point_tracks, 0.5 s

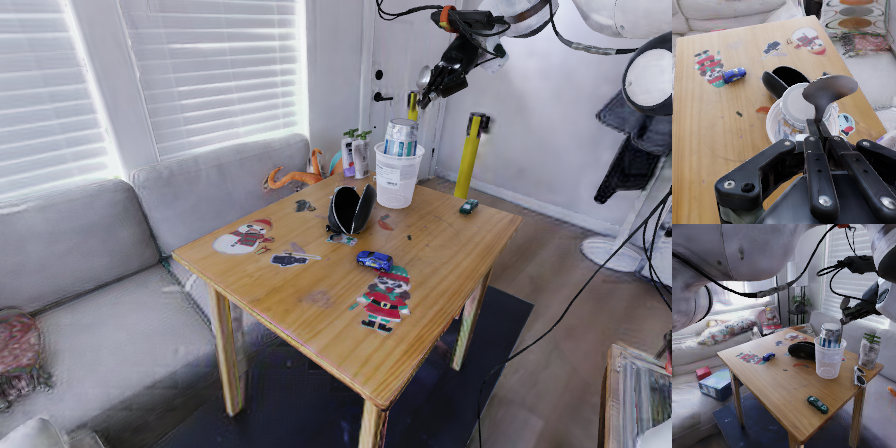R 199 -278 805, -64 77 -5, -57 -43 70, 6. Camera 410, 1 -86 -51
0: (455.8, 63.1, 0.812)
1: (427.5, 103.2, 0.796)
2: (419.1, 101.1, 0.814)

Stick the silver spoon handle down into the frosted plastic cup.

0: (453.2, 77.1, 0.826)
1: (424.4, 116.5, 0.813)
2: (418.0, 114.7, 0.827)
